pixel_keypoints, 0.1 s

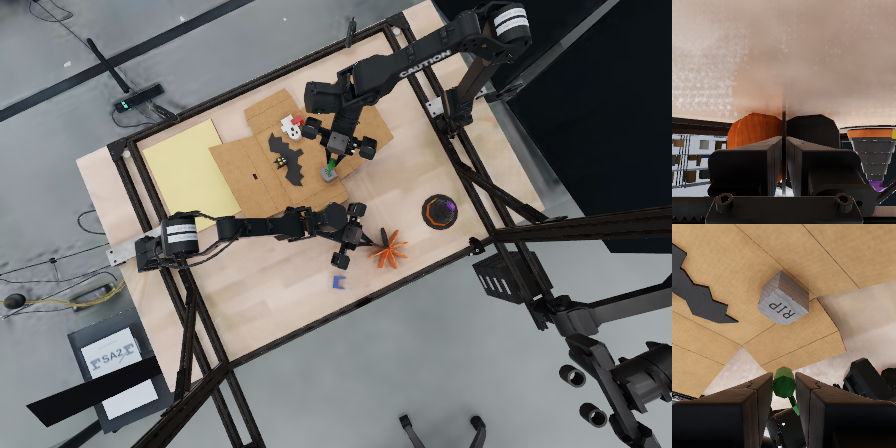R -8 -169 775, -25 61 75, 95 31 6, 15. L 95 54 836, 84 31 44, 31 -95 9, 3. Camera 871, -1 -9 -100

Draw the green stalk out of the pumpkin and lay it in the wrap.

R499338556483394541489399539 L498509500534524500531531501
